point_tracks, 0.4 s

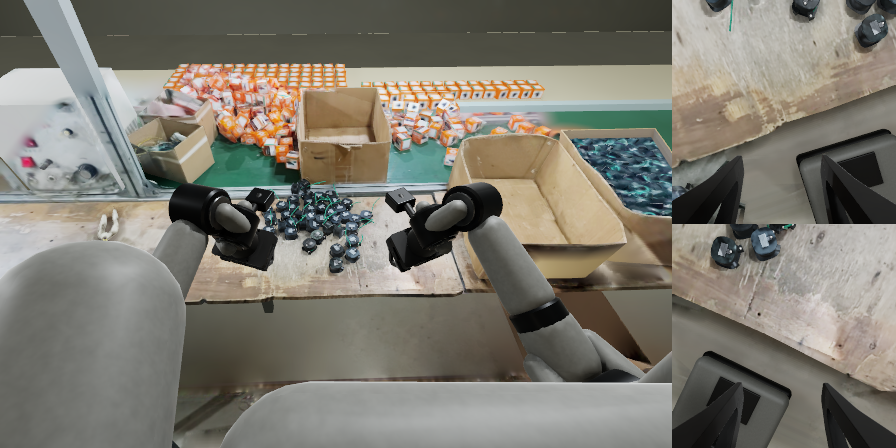R 137 65 673, -18 37 91, 90 -31 31, 49. L -155 66 672, 11 36 93, 96 22 -20, 48. Base. Camera 696, 0 -70 -72
0: (429.5, 236.2, 0.564)
1: (389.0, 262.1, 0.663)
2: (417.6, 250.5, 0.684)
10: (236.3, 237.5, 0.561)
11: (274.8, 260.7, 0.665)
12: (244.1, 252.6, 0.679)
base: (0.000, 0.000, 0.000)

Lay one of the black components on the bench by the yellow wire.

0: (429.5, 236.1, 0.564)
1: (389.1, 262.1, 0.663)
2: (417.5, 250.6, 0.684)
10: (236.4, 237.6, 0.561)
11: (274.7, 260.8, 0.665)
12: (244.0, 252.7, 0.679)
base: (0.019, 0.000, 0.000)
